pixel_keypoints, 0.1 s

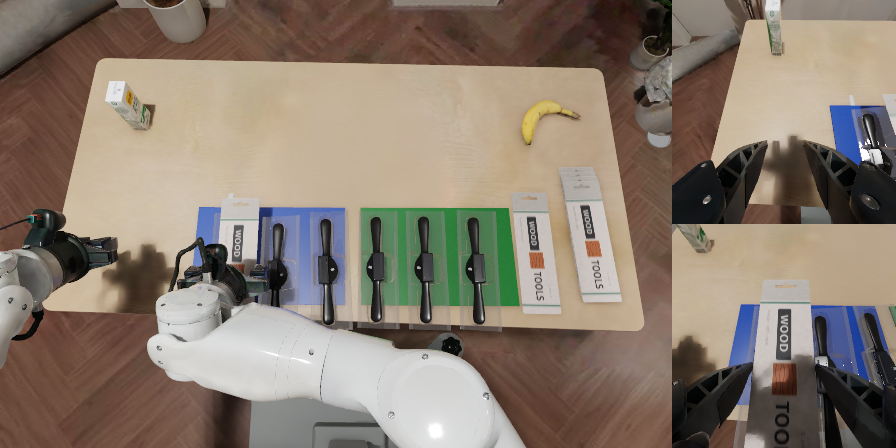R -186 86 784, -1 -24 97, 100 0 1, 73. L -416 33 744, 2 -23 97, 100 0 -2, 42. Camera 854, -1 -29 -96

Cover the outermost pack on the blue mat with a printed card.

R377610513372572512417571511 L219561500282528500245528500
